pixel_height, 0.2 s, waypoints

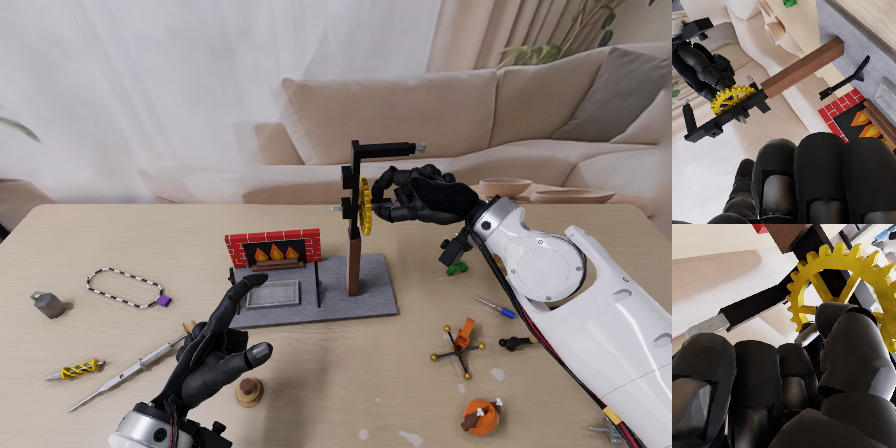R 60 370 408, -98 20 -6, 9 12 -99, 5, tips -1 -143 195, 14 -152 193, -4 -123 119, -5 -129 104, 21 -117 96. L -82 428 219, 95 -17 26, -22 20 95, 94, tips -69 97 197, -43 217 202, -4 127 108, 4 136 94, 15 128 80. Camera 622, -1 72 70, 100 1 0

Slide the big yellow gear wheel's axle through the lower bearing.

R374203251500501500495t499499500i500499500
